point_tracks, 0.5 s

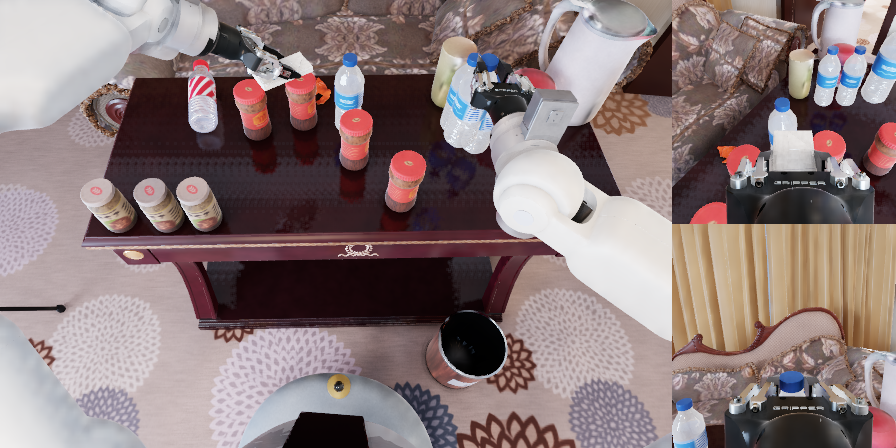R 249 -265 673, 2 -78 62, 100 5 3, 29. L -84 -286 753, 63 -1 78, 53 73 -43, 50. Camera 764, 0 -50 -87
0: (506.1, 106.1, 0.599)
1: (473.7, 60.4, 0.673)
2: (503.5, 62.4, 0.674)
10: (236.1, 45.8, 0.660)
11: (299.4, 78.3, 0.738)
12: (280.8, 56.6, 0.768)

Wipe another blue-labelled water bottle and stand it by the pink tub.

0: (534.5, 127.8, 0.640)
1: (516.5, 84.3, 0.716)
2: (528.0, 85.8, 0.715)
10: (239.5, 18.0, 0.629)
11: (298.7, 45.9, 0.717)
12: (290.8, 37.6, 0.728)
